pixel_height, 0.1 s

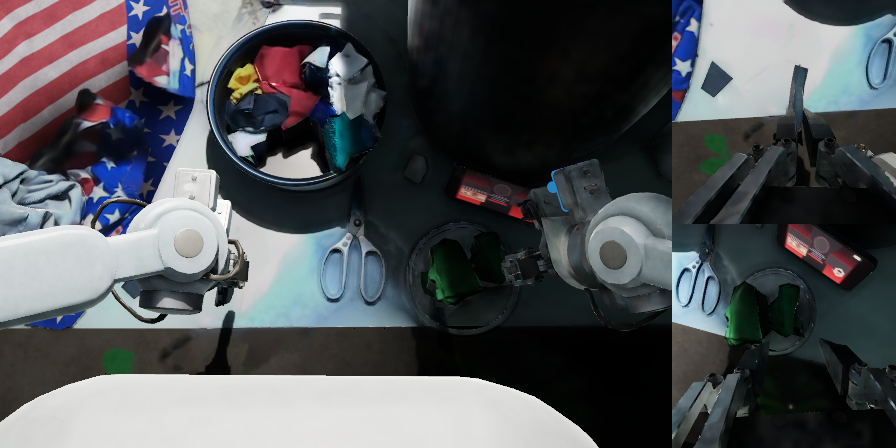R 236 1021 251, -14 98 17, 95 8 31, 49. L -147 1041 240, 0 99 13, 100 1 -6, 8. Camera 1174, 0 96 29, 100 0 0

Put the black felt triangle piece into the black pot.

R530271180500499501501 L220269167501501499492
